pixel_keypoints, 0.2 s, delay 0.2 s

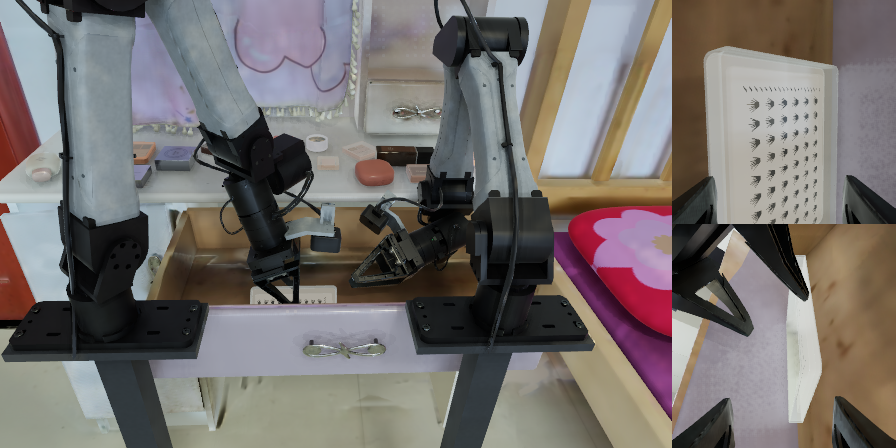R 37 83 740, -90 41 -18, -6 29 96, 50. L -66 99 716, 32 87 38, 6 39 -92, 61. Camera 413, 3 -84 -55

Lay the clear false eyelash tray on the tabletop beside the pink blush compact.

R571553505506594511503604504 L425501493453627487456590485
